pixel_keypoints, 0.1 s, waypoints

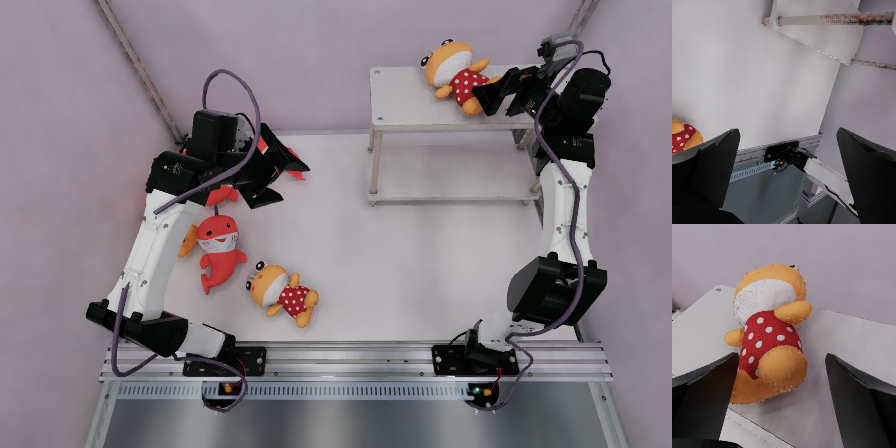R 336 -295 780, -42 -78 47, 91 -33 27, 81. L -98 -91 763, 52 -16 84, 64 -57 -51, 90. Camera 958, -3 -50 -86

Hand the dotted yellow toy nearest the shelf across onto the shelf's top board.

R706345472645298473685280475 L412440499470407498437459502
